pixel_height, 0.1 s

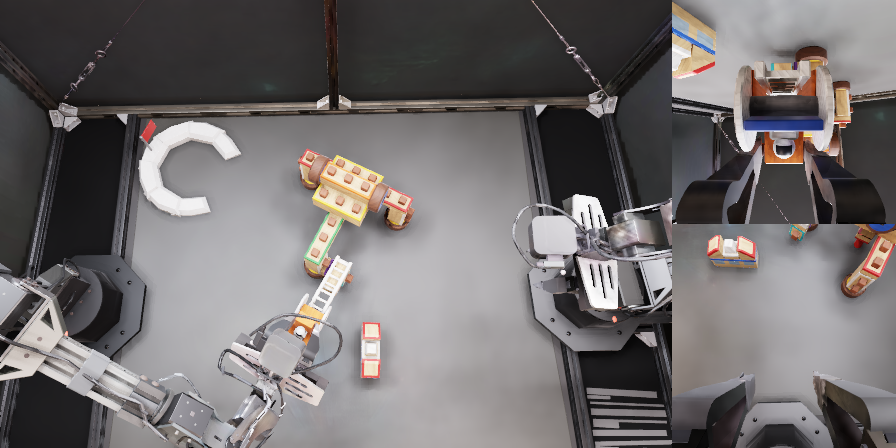R 290 691 160, -42 91 1, -1 -1 100, 47. L -57 778 87, 39 50 77, -89 -3 46, 30. Camera 925, -1 95 31, 100 1 0

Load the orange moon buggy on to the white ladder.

R533270229499499497501 L313309161488500503470
